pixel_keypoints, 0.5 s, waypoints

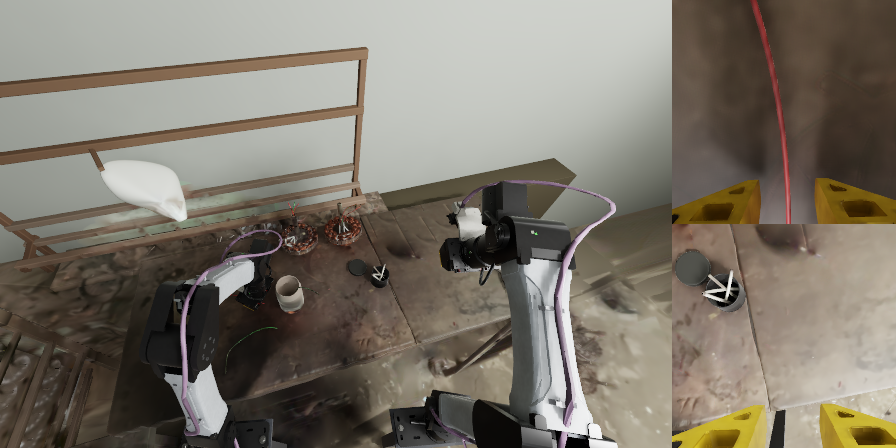R 263 75 606, -4 22 97, 100 -6 5, 23. L -252 235 859, -21 55 81, 37 -72 59, 24. Camera 817, 0 -65 -76

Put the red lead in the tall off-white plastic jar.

R648540500608551500627549500 L420593503424607499418621506
